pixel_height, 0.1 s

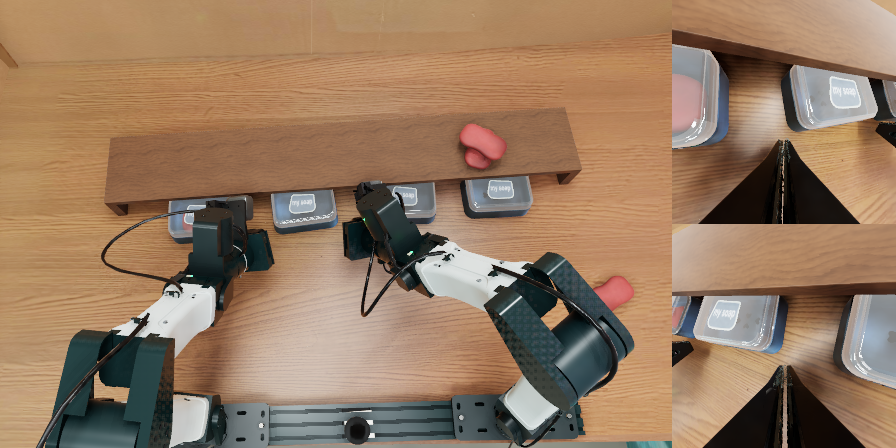R 25 867 319, -43 76 50, 90 32 28, 0. L -145 864 299, 28 74 61, 94 -34 -2, 0. Camera 903, -1 94 35, 100 1 0

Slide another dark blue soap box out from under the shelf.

R349212035500500501500 L261222039500500500500
